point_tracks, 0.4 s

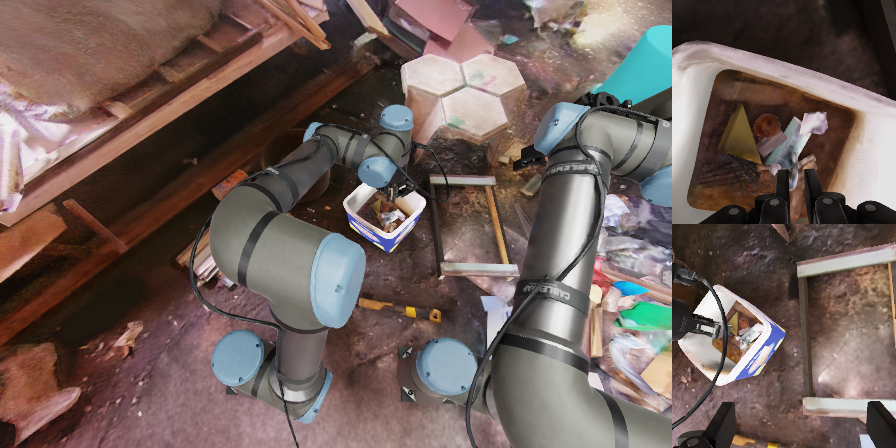R 427 -113 759, -32 20 93, 94 22 27, 87. L 169 -80 1050, 11 52 85, 92 27 -29, 13. Camera 1016, 1 -49 -87
0: (583.5, 151.1, 0.648)
1: (510.6, 166.4, 0.745)
2: (548.8, 178.9, 0.774)
10: (392.6, 172.3, 0.948)
11: (396.9, 199.1, 1.045)
12: (386.4, 196.5, 1.054)

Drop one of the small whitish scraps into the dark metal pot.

10: (393.4, 179.5, 0.975)
11: (397.6, 205.0, 1.072)
12: (387.3, 202.3, 1.081)
